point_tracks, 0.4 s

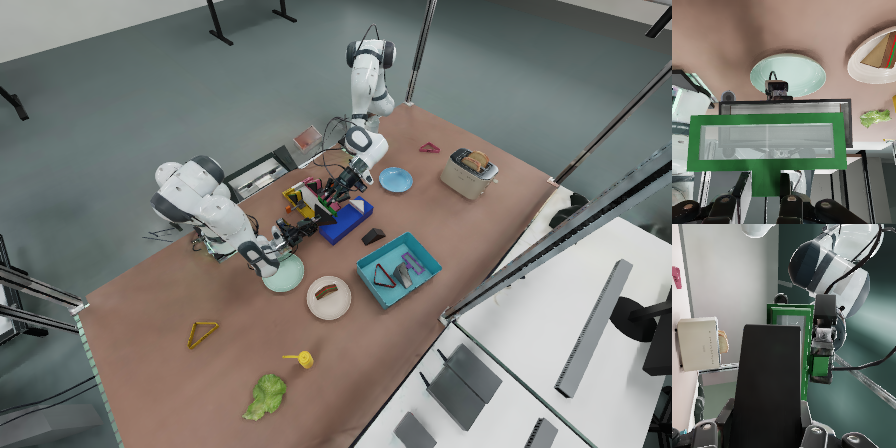R -72 -20 1176, 83 -55 1, -22 -34 -91, 45. L -38 -97 1140, -69 72 9, 64 66 -39, 22. Camera 1204, 0 -55 -83
0: (297.4, 234.5, 1.175)
1: (321.8, 222.1, 1.205)
2: (317.8, 216.9, 1.146)
10: (346.4, 181.0, 1.129)
11: (330.2, 204.5, 1.132)
12: (324.2, 198.5, 1.148)

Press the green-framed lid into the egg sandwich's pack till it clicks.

0: (297.4, 234.5, 1.175)
1: (320.7, 220.6, 1.187)
2: (319.1, 218.6, 1.165)
10: (344.8, 184.8, 1.132)
11: (327.4, 206.9, 1.139)
12: (324.4, 204.0, 1.147)
